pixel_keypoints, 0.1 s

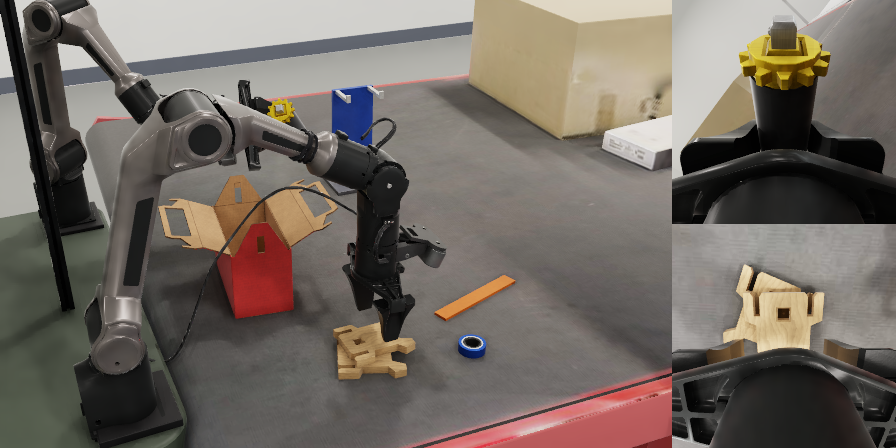R 57 134 1108, -5 89 45, -40 -43 81, 78. L -86 -181 1396, 95 -8 29, 14 97 -20, 38. Camera 692, 0 -88 -47

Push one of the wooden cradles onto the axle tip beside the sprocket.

R547536503556674501525618505 L386355500453368501450333499
